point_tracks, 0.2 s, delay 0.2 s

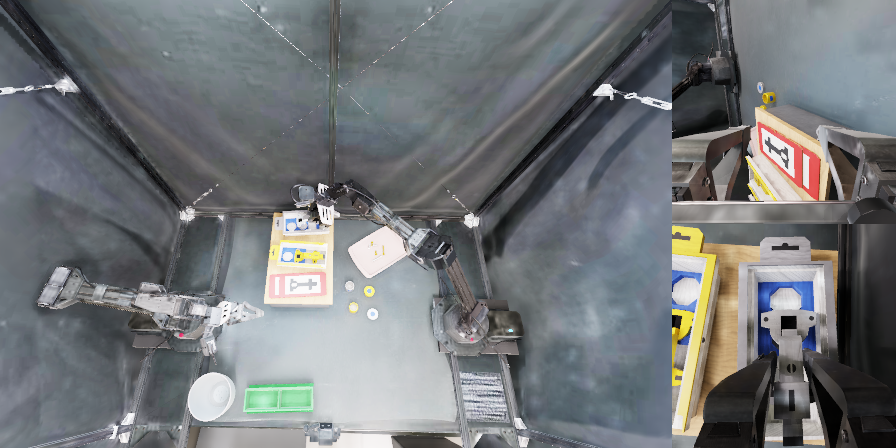R -95 -24 1084, -63 40 67, -8 -89 45, 18. L -244 278 922, 80 27 54, -60 35 72, 62. Camera 1135, 3 -44 -90
0: (330.1, 202.2, 1.004)
1: (309.8, 221.8, 1.076)
2: (309.3, 212.5, 1.093)
10: (215.9, 310.7, 0.858)
11: (250.4, 317.2, 0.952)
12: (261.5, 313.5, 0.893)

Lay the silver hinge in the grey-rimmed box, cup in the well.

0: (329.7, 204.4, 1.020)
1: (310.5, 222.2, 1.097)
2: (310.2, 217.4, 1.106)
10: (215.9, 310.6, 0.858)
11: (250.4, 317.1, 0.952)
12: (261.6, 313.4, 0.893)
